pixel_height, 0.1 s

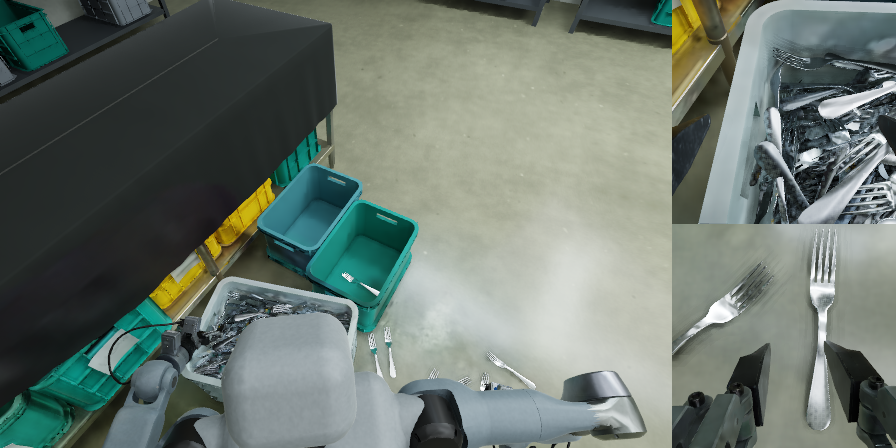R 469 1386 292, 9 90 42, 97 2 -24, 37. L -444 1111 477, 12 61 78, 99 1 -16, 101. Camera 1471, -2 79 62, 100 3 0

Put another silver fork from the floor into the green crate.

R484403077499504499501
